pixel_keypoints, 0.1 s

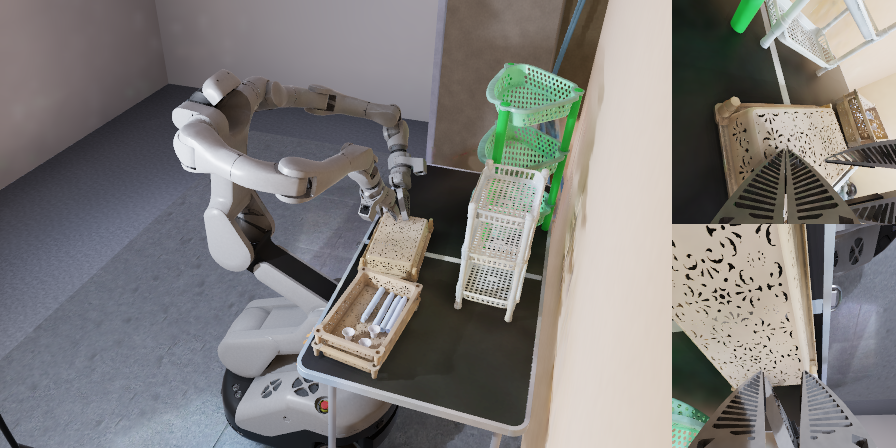R 182 -29 2094, 31 42 85, -87 -24 43, 48. L 246 -26 2144, 6 95 -31, -45 -26 -86, 0. Camera 1253, 0 -83 -56

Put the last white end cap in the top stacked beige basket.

R542451537558472540538465537 L565444504567490505569492505
